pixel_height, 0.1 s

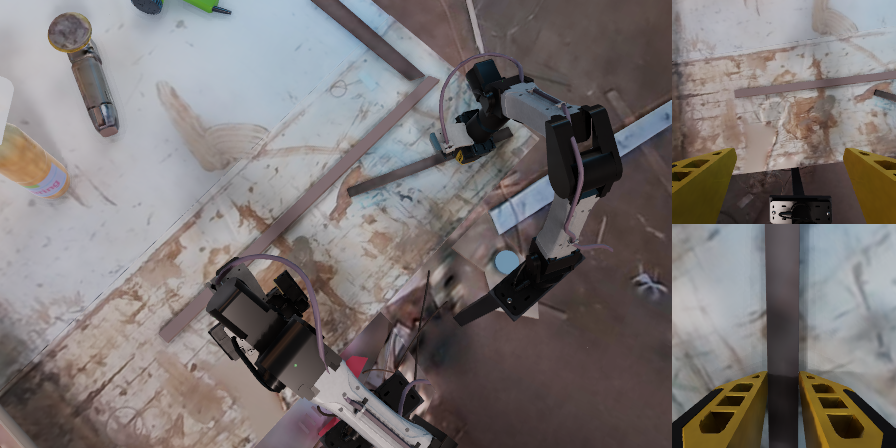R 271 1264 513, -31 94 -12, -38 0 93, 24. L -133 959 124, -31 87 38, 77 0 64, 91. Camera 1276, 0 97 26, 100 0 0

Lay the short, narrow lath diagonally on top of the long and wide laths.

R457151015500501500476 L253307318500500500501
